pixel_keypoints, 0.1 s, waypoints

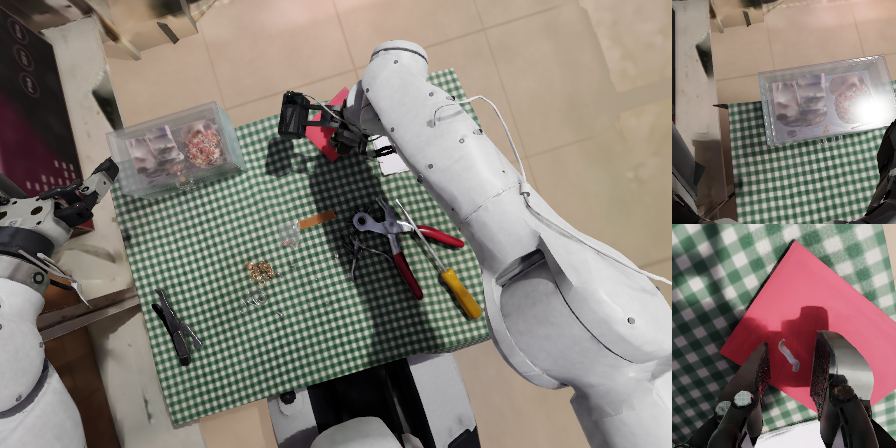R -2 -174 672, -33 -2 94, 13 -99 3, 28. L -348 -70 438, -10 -79 60, 99 -14 -2, 120. Camera 683, -1 -3 -100

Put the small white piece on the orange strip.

R524344506499390505503349506
